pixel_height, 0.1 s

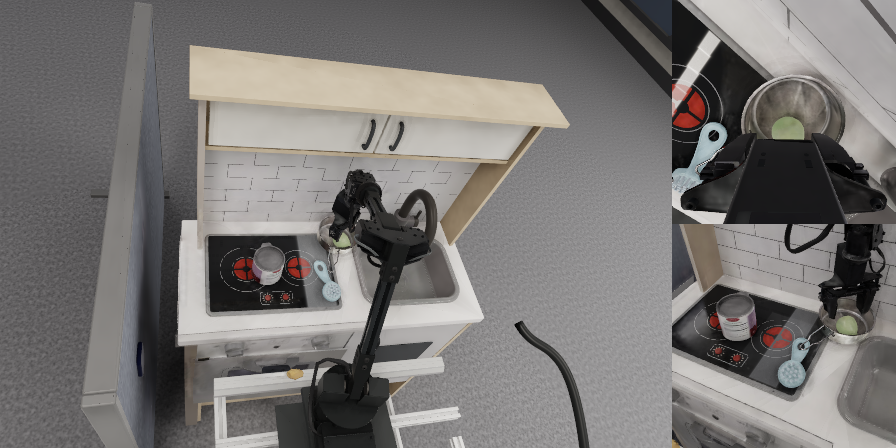R 211 790 620, 0 100 -3, 60 2 80, 46. Camera 848, 19 77 61, 97 -24 0

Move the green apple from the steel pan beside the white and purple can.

R344229058501501501501
